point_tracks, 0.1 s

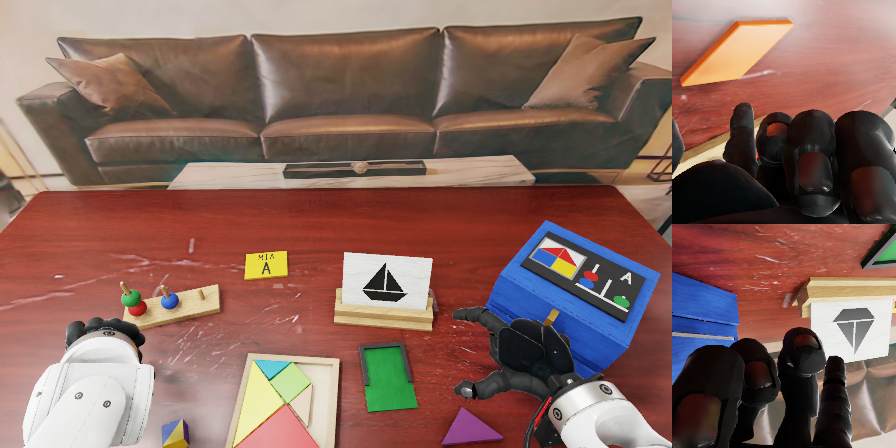R 201 213 552, -66 47 58, -27 58 -77, 96, tips -93 -91 153, -74 -218 169, -30 -151 102, -14 -149 95, -3 -130 70. L -333 238 589, 0 73 68, -69 -49 53, 52, tips -41 124 204, -20 179 196, -1 133 118, 2 131 100, 14 126 83. Camera 616, 0 -73 -68
0: (550.7, 343.7, 0.482)
1: (470.0, 334.9, 0.596)
2: (471.1, 403.3, 0.507)
3: (-0.093, -0.091, 0.153)
4: (-0.074, -0.218, 0.169)
5: (-0.030, -0.151, 0.102)
6: (-0.014, -0.149, 0.095)
7: (-0.003, -0.130, 0.070)
10: (94.0, 333.4, 0.507)
11: (119.3, 357.6, 0.608)
12: (136.9, 389.4, 0.570)
13: (-0.041, 0.124, 0.204)
14: (-0.020, 0.179, 0.196)
15: (-0.001, 0.133, 0.118)
16: (0.002, 0.131, 0.100)
17: (0.014, 0.126, 0.083)

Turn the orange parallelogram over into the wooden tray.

10: (86.7, 334.9, 0.509)
11: (112.4, 358.5, 0.610)
12: (130.3, 391.2, 0.571)
13: (-0.040, 0.124, 0.204)
